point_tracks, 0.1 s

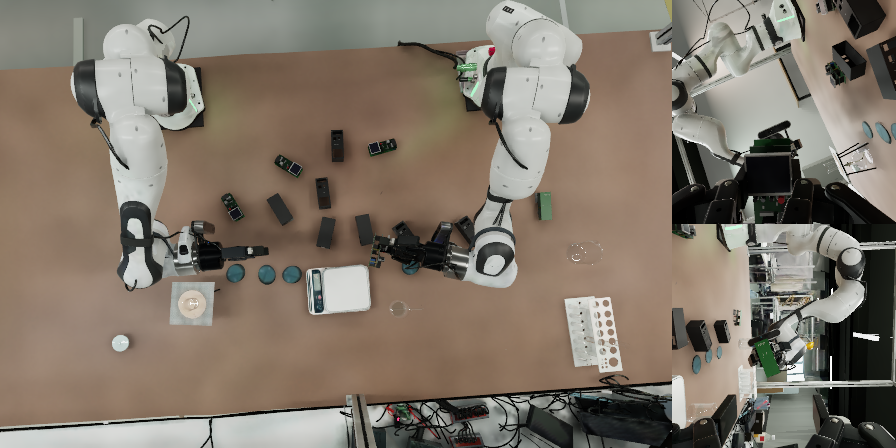R -190 71 1238, 99 -10 0, -1 -11 -99, 69. L 129 57 1286, -98 -21 6, -5 47 88, 35. Camera 1525, 0 -11 -99
0: (219.2, 255.4, 1.238)
1: (266.9, 251.6, 1.282)
2: (261.4, 249.7, 1.194)
10: (426.0, 254.3, 1.278)
11: (381.5, 249.1, 1.310)
12: (384.2, 240.4, 1.262)

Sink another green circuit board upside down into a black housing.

0: (239.1, 253.6, 1.239)
1: (286.0, 250.0, 1.284)
2: (282.4, 248.1, 1.197)
10: (418.5, 240.7, 1.267)
11: (374.0, 236.8, 1.281)
12: (374.6, 234.6, 1.262)
